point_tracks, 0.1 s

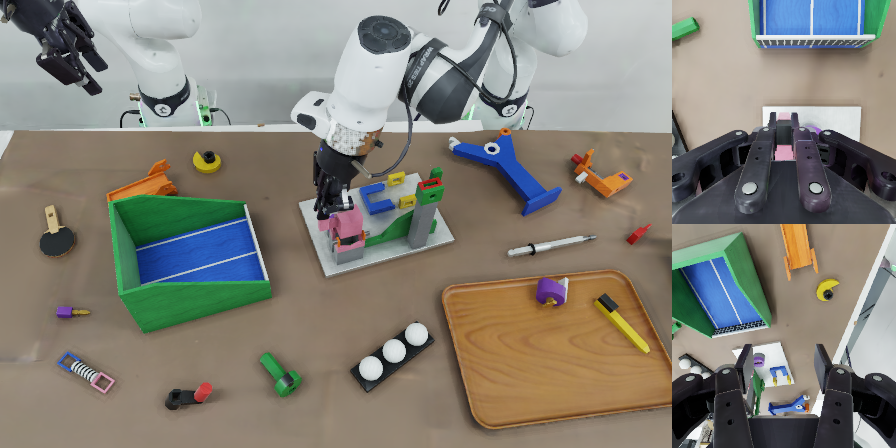R -378 -233 835, 31 53 79, -9 -81 58, 54. L -23 -25 915, -24 63 74, -32 -77 55, 15. Camera 896, 2 -58 -82
0: (39.7, 12.6, 0.740)
1: (92.7, 92.4, 0.813)
2: (100.6, 62.1, 0.856)
10: (339.8, 160.1, 0.826)
11: (319.5, 202.1, 0.924)
12: (325.6, 217.4, 0.905)

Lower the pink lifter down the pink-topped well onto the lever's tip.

0: (39.9, 12.9, 0.740)
1: (92.9, 92.4, 0.814)
2: (100.7, 62.3, 0.856)
10: (339.5, 163.3, 0.830)
11: (320.7, 207.8, 0.925)
12: (324.2, 216.6, 0.914)
